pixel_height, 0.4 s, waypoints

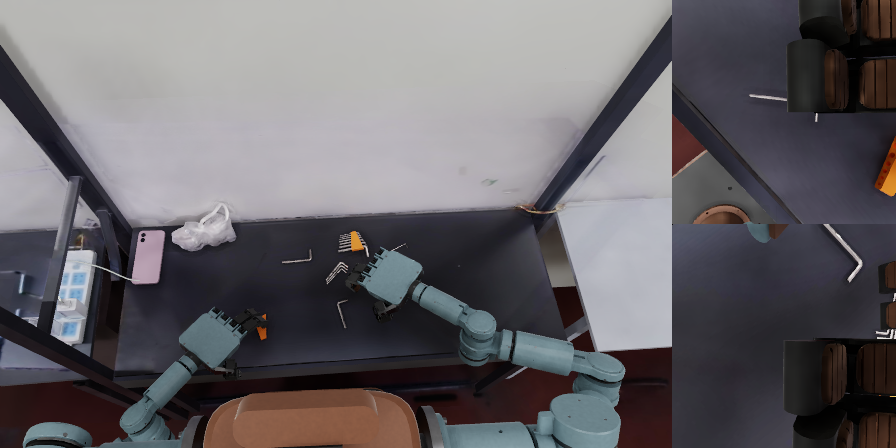R 105 1185 403, 16 98 -14, 47 -20 -86, 75, tips -75 -64 115, -93 -150 119, -70 -164 116, -14 -82 62, 6 -92 53. L -220 1253 293, -5 98 -18, 24 18 95, 117, tips -80 58 118, -105 188 105, -82 202 100, -12 83 61, 8 92 53. Camera 1284, 1 89 45, 100 -1 0

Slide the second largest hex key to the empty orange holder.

R367299076501445499502t500499499m500500500r500500500l500500499 L238352031500500500501t500500500i500501500m500500500r500500500l500500500
